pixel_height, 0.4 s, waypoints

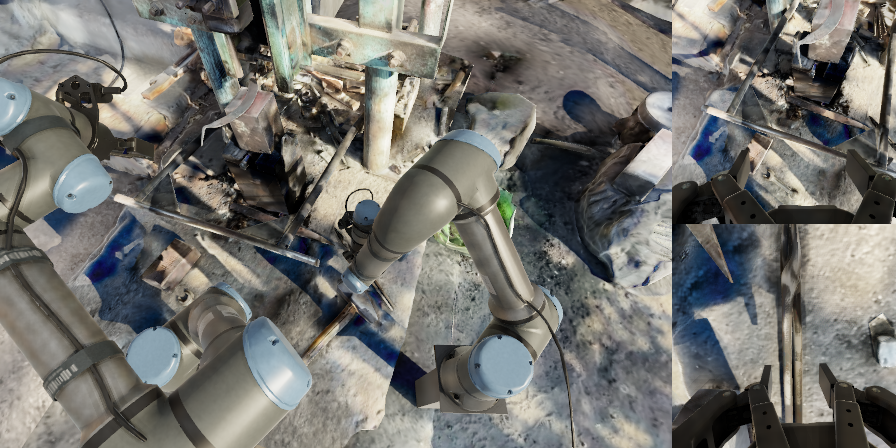R 79 1208 534, -2 100 -1, 84 2 54, 46. L -435 627 511, 3 89 45, 100 -2 -3, 88. Camera 1249, 0 88 48, 100 0 0

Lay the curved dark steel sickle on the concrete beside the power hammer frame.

R373247136500500499507
